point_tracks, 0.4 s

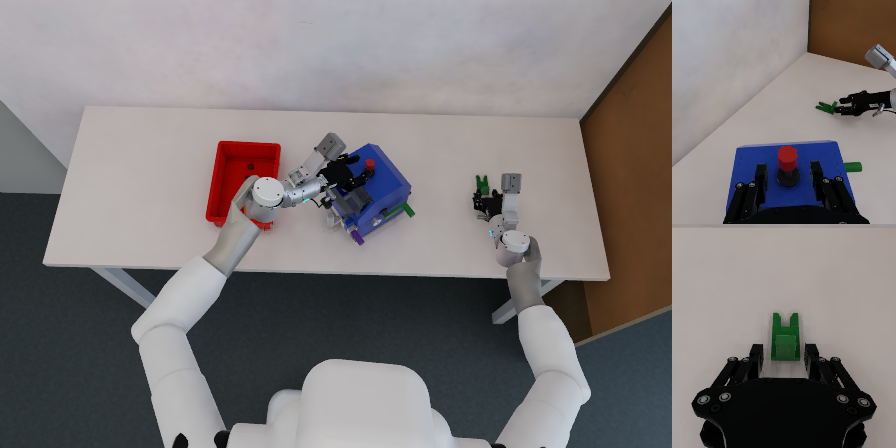R 414 -84 1383, 1 -57 82, 100 2 0, 37. L 57 -132 1166, 77 -32 56, 56 76 -33, 41. Camera 1267, 1 -40 -92
0: (497.6, 217.8, 1.284)
1: (476.3, 193.3, 1.383)
2: (497.1, 193.8, 1.383)
10: (319.9, 181.2, 1.099)
11: (368.2, 176.6, 1.156)
12: (353.1, 157.5, 1.176)

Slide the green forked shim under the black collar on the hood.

0: (495.4, 212.9, 1.303)
1: (474.4, 189.1, 1.402)
2: (495.3, 189.6, 1.402)
10: (319.9, 181.1, 1.099)
11: (368.3, 176.7, 1.156)
12: (352.9, 157.4, 1.176)
